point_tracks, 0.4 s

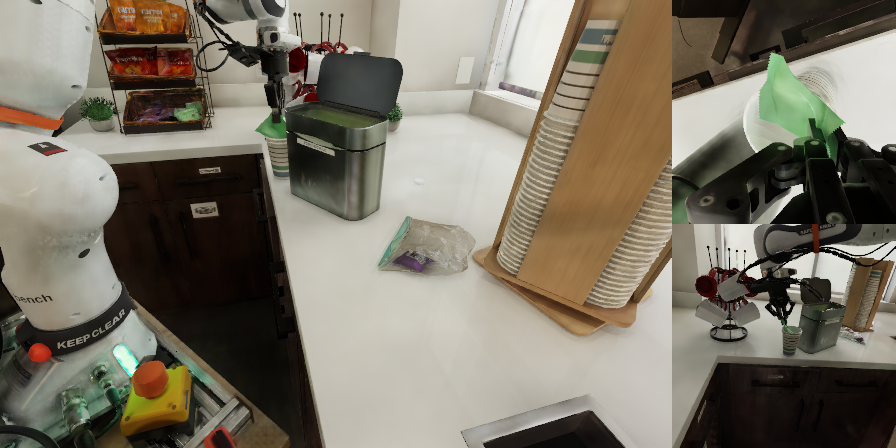R -164 -295 917, 1 97 24, 10 -24 97, 10. Camera 406, 2 -84 -54
0: (275.0, 72.4, 0.889)
1: (275.8, 118.4, 0.903)
2: (278.7, 119.1, 0.932)

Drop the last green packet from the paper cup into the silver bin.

0: (274.0, 61.4, 0.873)
1: (275.5, 108.6, 0.892)
2: (277.5, 109.3, 0.911)
